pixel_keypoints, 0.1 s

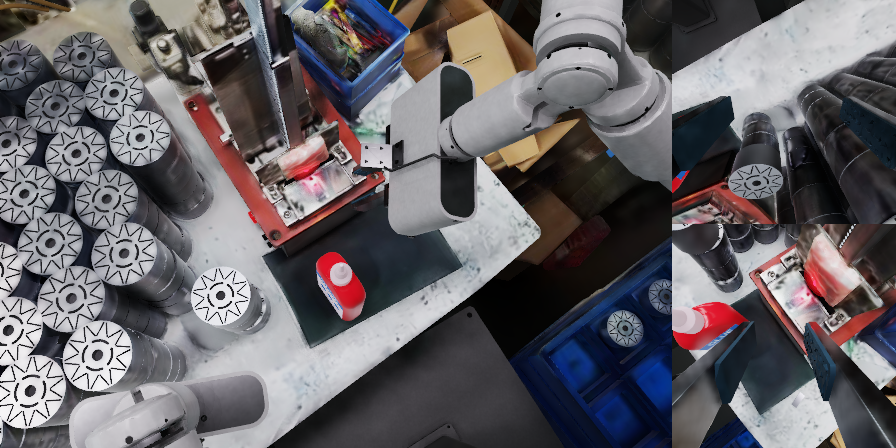R 35 -46 687, -47 20 86, 5 -97 25, 38. L -163 208 635, -13 27 95, -98 13 -17, 88. Camera 863, 0 -30 -96

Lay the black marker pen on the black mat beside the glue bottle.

R577347552525427548527360547 L347776500315779501405755499
